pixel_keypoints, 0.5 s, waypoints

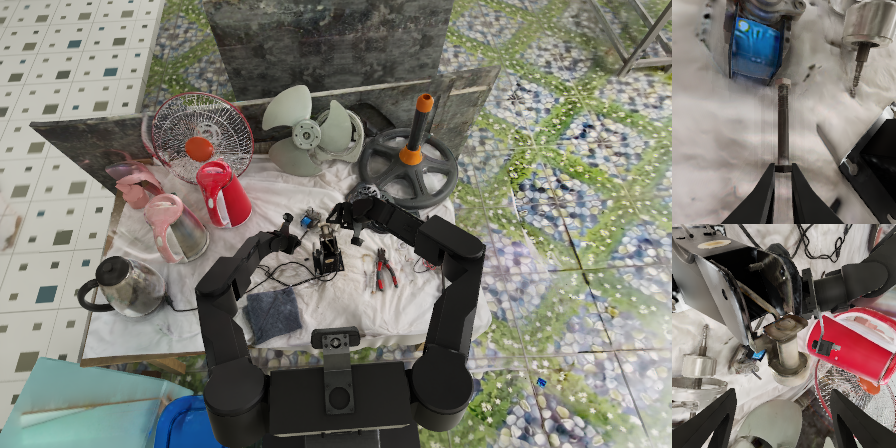R 0 -4 1354, -71 28 64, -70 -26 -66, 64. L -143 69 1518, 53 5 85, 81 26 -53, 11. Camera 1385, -1 -49 -87

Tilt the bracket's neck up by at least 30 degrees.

R527482500510504502490492498 L441529504467533502458528507
